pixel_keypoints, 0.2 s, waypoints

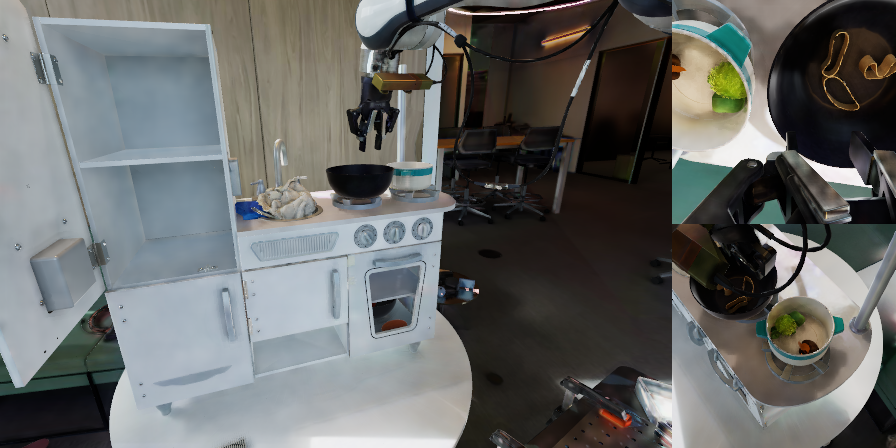R 87 -197 826, -5 87 50, -88 19 -43, 44. Camera 453, -3 -95 -31

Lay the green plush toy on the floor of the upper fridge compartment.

R561320574562392547542389535
